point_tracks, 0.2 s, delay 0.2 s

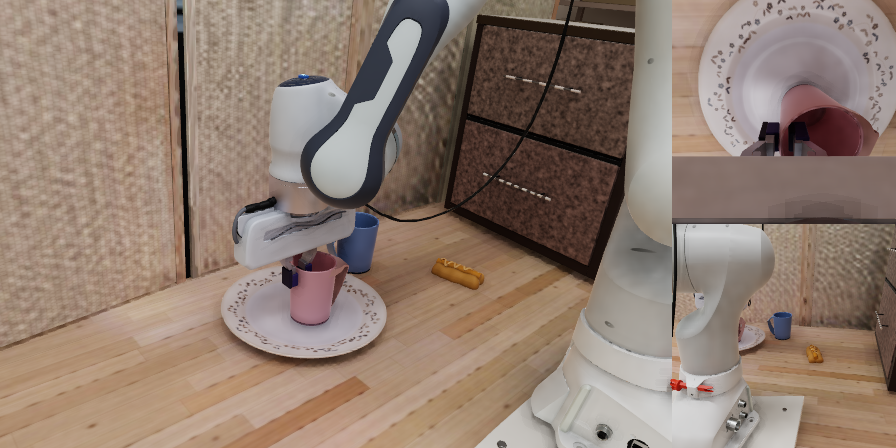R -61 80 824, -5 90 43, 76 -24 60, 9. Camera 505, 9 -91 -41
0: (298.2, 204.5, 0.773)
1: (289.3, 278.4, 0.816)
2: (304.5, 272.7, 0.833)

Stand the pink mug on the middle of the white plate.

0: (291.5, 203.4, 0.777)
1: (285.8, 275.8, 0.823)
2: (296.3, 271.9, 0.835)
